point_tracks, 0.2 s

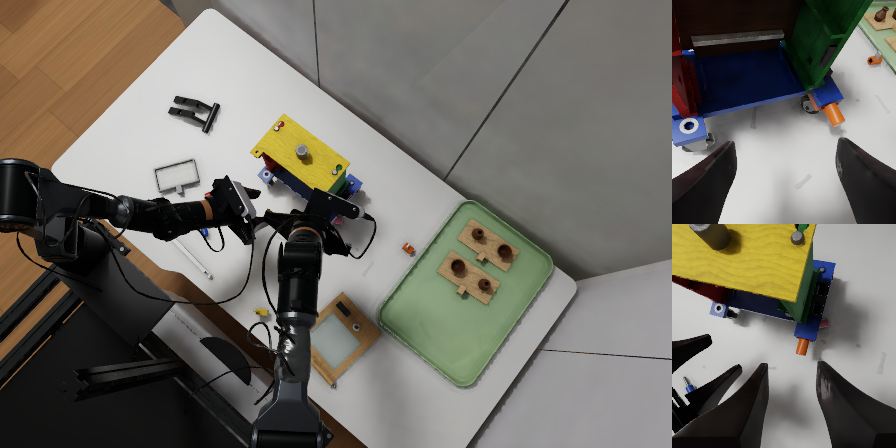R -49 -4 973, 2 -27 96, 91 40 9, 34. L -159 -36 1095, 74 -12 67, 50 77 -40, 71. Camera 1191, 0 -22 -98
0: (305.4, 240.5, 0.857)
1: (297.4, 216.0, 0.970)
2: (323.6, 227.4, 0.975)
10: (211.8, 213.2, 1.015)
11: (271.4, 223.3, 1.077)
12: (252.9, 191.3, 1.113)

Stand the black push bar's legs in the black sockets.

0: (314.3, 259.0, 0.848)
1: (292.1, 232.6, 0.954)
2: (318.0, 243.5, 0.969)
10: (196.8, 208.8, 0.983)
11: (255.3, 230.0, 1.048)
12: (242.9, 192.7, 1.084)
